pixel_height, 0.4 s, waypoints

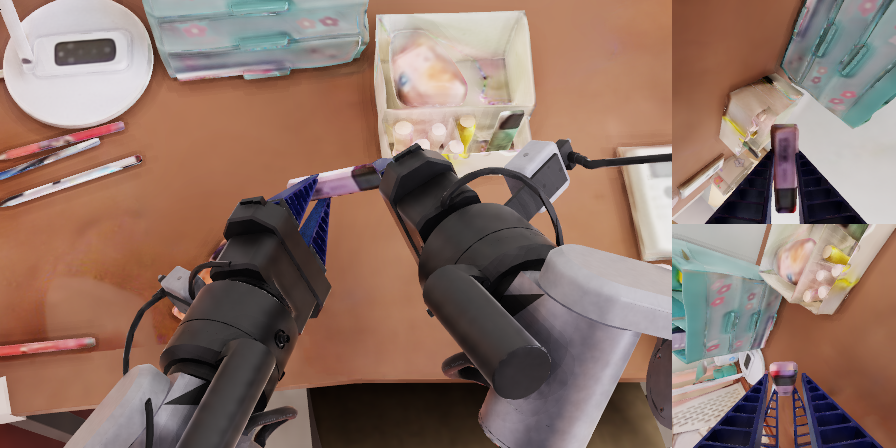R 48 683 291, -26 65 71, 43 74 -52, 34. L -18 724 297, 29 43 86, -43 -75 51, 22. Camera 873, 0 94 34, 100 0 0

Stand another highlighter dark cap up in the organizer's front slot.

R386175184500500500499 L316192149500500500489
